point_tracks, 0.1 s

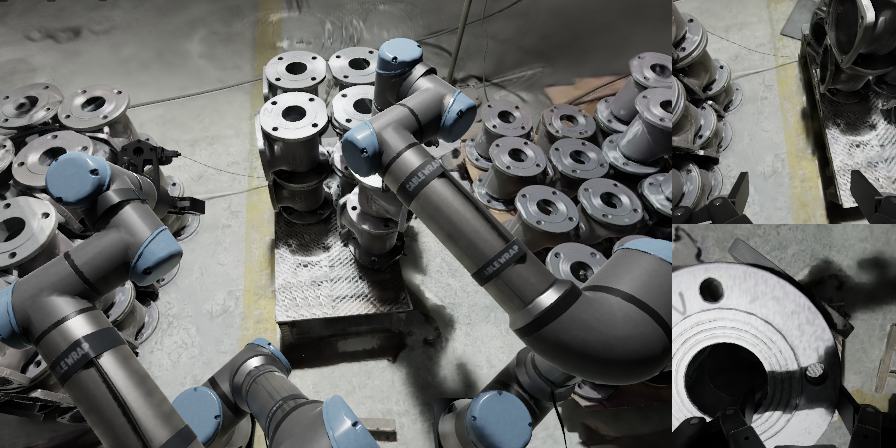R 109 -108 889, 1 56 83, 12 82 -55, 73. L -334 -28 803, 1 10 100, 100 2 -2, 88. Camera 1069, -1 -56 -83
0: (388.0, 139.9, 0.789)
1: (379.1, 163.2, 0.915)
2: (386.6, 193.3, 0.863)
10: (149.5, 201.8, 0.684)
11: (203.3, 211.0, 0.803)
12: (152.8, 210.2, 0.804)

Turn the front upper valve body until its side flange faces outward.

0: (396.0, 140.8, 0.788)
1: (380.7, 165.3, 0.912)
2: (399.1, 192.9, 0.864)
10: (149.5, 201.9, 0.684)
11: (203.3, 211.0, 0.802)
12: (152.8, 210.2, 0.804)
